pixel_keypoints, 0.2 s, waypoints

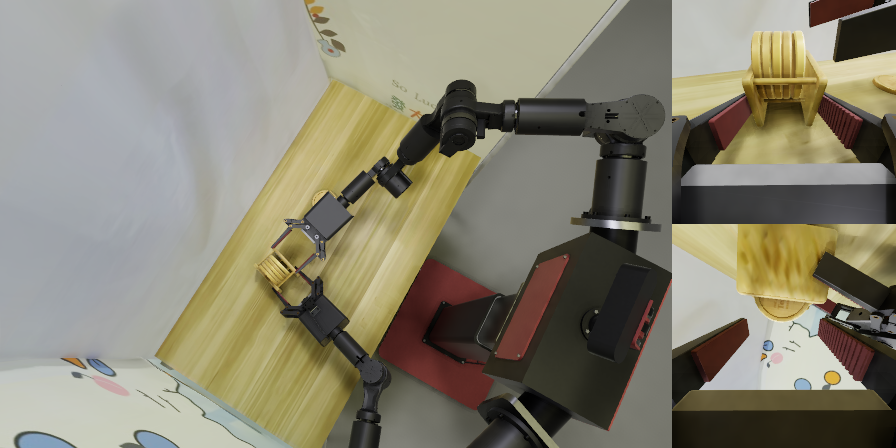R -140 97 1385, -71 70 10, 70 72 -4, 85. L -140 156 1439, -64 -57 52, 72 -67 15, 75. Camera 1478, 0 -21 -98

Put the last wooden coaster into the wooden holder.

R485491482439518481470556506 L476625500462568500439598500
